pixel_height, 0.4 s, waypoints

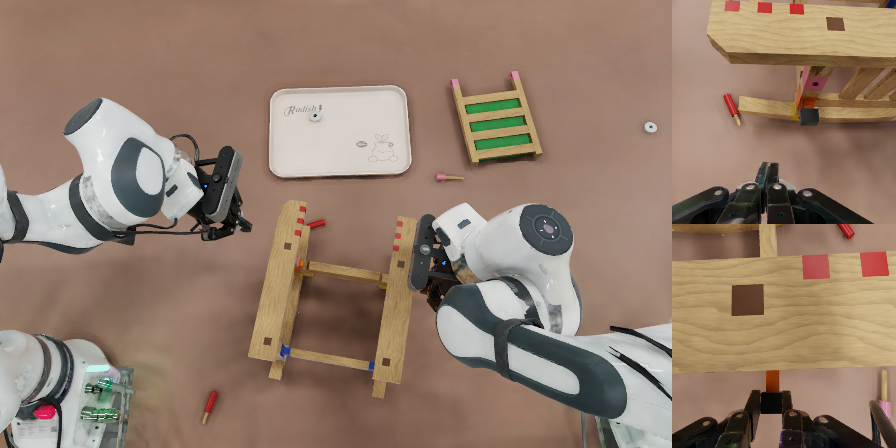R 148 936 231, -25 97 5, 19 0 98, 19. L -193 910 334, 47 87 -14, -19 -6 -98, 0. Camera 1034, -2 94 35, 100 2 0

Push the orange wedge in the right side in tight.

R430284098500500500481 L248248107507500499500
